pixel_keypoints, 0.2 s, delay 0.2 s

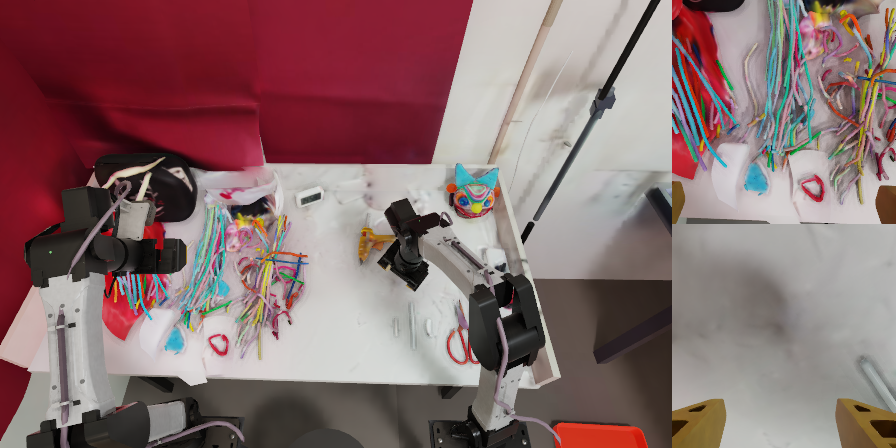R 156 126 1001, -7 47 88, 77 58 -25, 54. L -357 61 782, 4 9 100, 100 -2 -4, 94. Camera 981, -2 -56 -83

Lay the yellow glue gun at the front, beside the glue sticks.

R578510532555523532570562523 L282546500346546500289547500
